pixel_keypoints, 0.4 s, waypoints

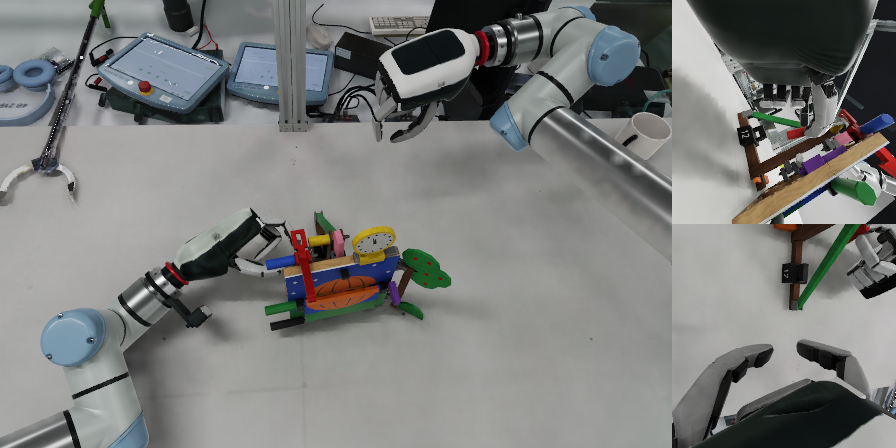R 90 -153 779, -41 66 63, -87 -7 -49, 25, tips 25 110 203, 29 147 205, 11 102 144, -14 105 142, -31 108 141. L -66 55 750, 96 28 -5, 28 -90 35, 13, tips -27 106 206, -30 133 209, -15 98 148, 10 103 143, 26 109 141. Camera 804, 4 -52 -85

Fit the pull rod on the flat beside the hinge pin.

R585287499561376502539369498t500501499i500499500r500500500 L396523497463539497460555503t500499501i500501500m500500500r500500500l500500500
